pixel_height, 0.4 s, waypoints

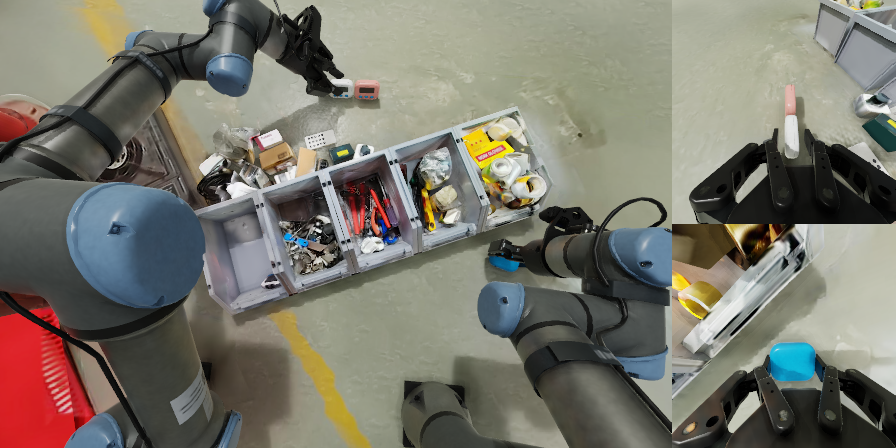R 397 642 2, 1 100 0, 92 -1 -40, 65. L -15 605 457, 70 71 -5, -7 0 -100, 43. Camera 653, -4 99 14, 100 4 0

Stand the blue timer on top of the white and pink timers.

R530258113501500506460 L340058159506506499499
